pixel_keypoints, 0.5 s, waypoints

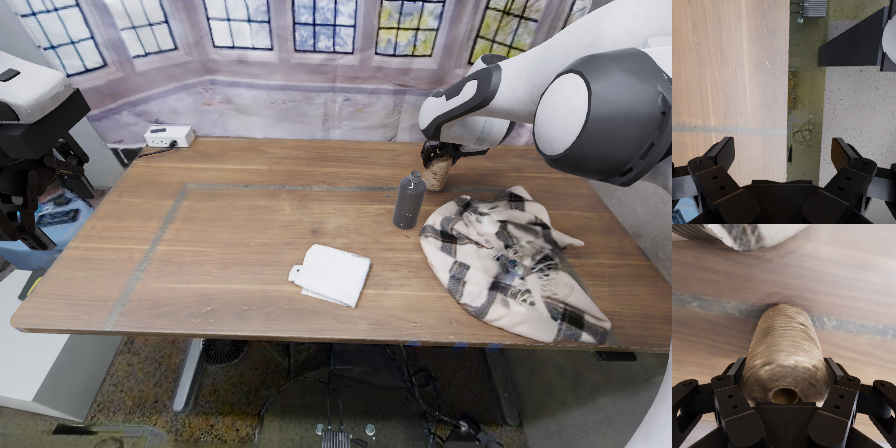R 298 -177 915, -6 43 90, -99 11 -12, 65. L -354 -8 417, -3 67 74, -2 74 -67, 85. Camera 637, 1 -68 -73

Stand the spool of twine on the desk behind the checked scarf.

R618373512618411512585416510
